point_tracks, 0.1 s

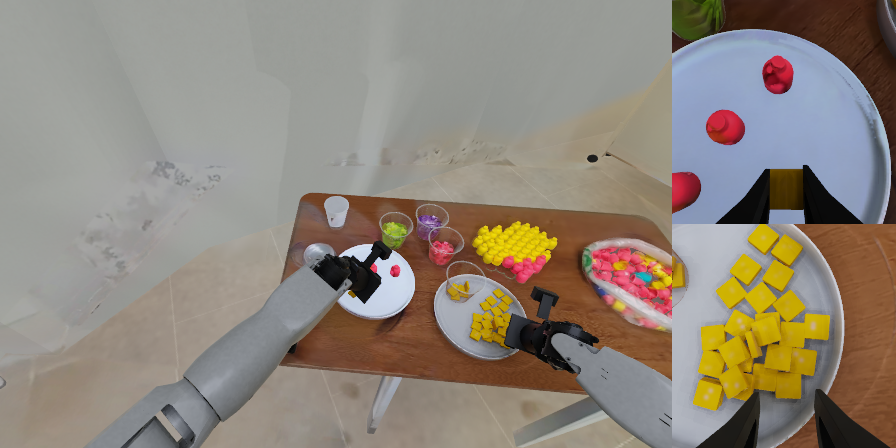R 417 253 764, 13 22 97, 93 32 -19, 33. L 100 151 868, 53 22 82, 61 57 -55, 20. Base. Camera 819, 0 -66 -75
0: (541.6, 340.0, 0.648)
1: (505.1, 329.3, 0.769)
2: (529.0, 338.1, 0.759)
10: (351.8, 277.6, 0.770)
11: (379.4, 286.9, 0.857)
12: (369.1, 276.6, 0.879)
base: (0.000, 0.000, 0.000)

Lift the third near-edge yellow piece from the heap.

0: (535.5, 339.4, 0.657)
1: (502.7, 329.1, 0.779)
2: (527.2, 337.7, 0.766)
10: (356.3, 278.4, 0.774)
11: (378.9, 288.6, 0.867)
12: (369.3, 279.4, 0.886)
